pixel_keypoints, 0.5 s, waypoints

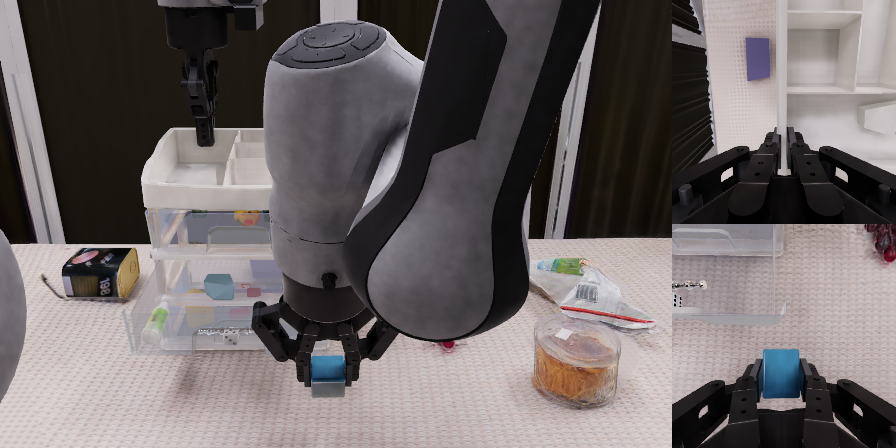R -8 137 592, -1 75 66, 100 -1 3, 30. L -171 -123 815, 0 92 39, 2 39 -92, 5. Camera 445, 0 -92 -40

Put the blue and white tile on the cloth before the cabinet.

R498687526487798526508797524 L363220500369363503372358498
